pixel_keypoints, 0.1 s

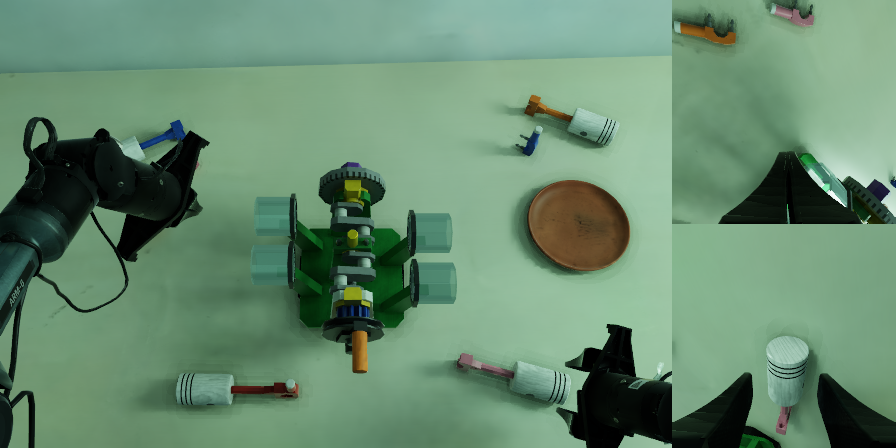R 294 205 773, -17 13 98, -26 95 -17, 51. L -184 -23 788, 23 12 97, 54 -84 -3, 0. Camera 855, -1 -44 -90

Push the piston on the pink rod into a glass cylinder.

R798770500742702500731793499 L295430518351444515345466514
